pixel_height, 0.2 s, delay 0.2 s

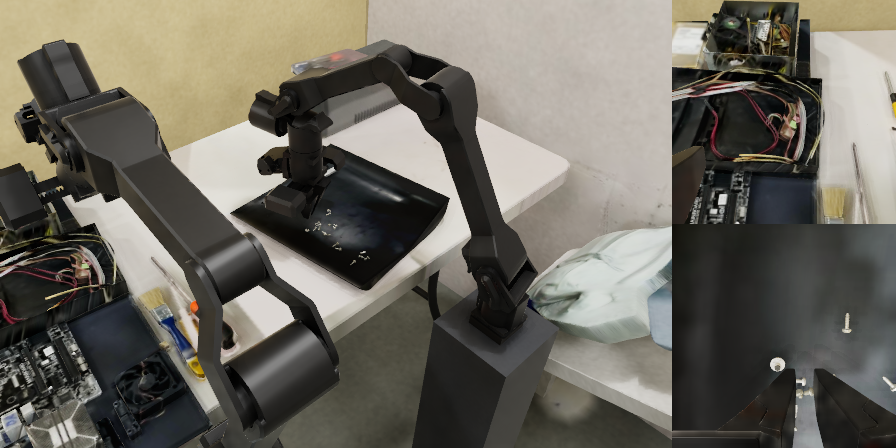R -47 678 841, 0 100 0, 47 0 88, 8. L -312 421 574, -50 63 60, 77 1 64, 86. Camera 718, 0 64 77, 100 -1 0

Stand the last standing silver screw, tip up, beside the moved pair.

R310218036500495500502 L076183298500500500500
